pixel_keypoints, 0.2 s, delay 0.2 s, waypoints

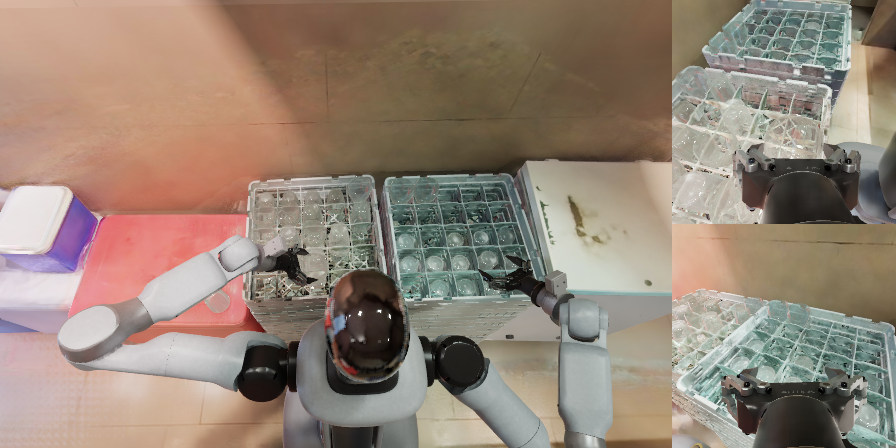R 471 117 1133, -36 -36 86, 89 -39 21, 101. L -71 137 1188, 60 20 77, 29 85 -44, 88. Camera 1942, -1 -47 -88

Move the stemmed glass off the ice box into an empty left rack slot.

L452558507481574518474547501
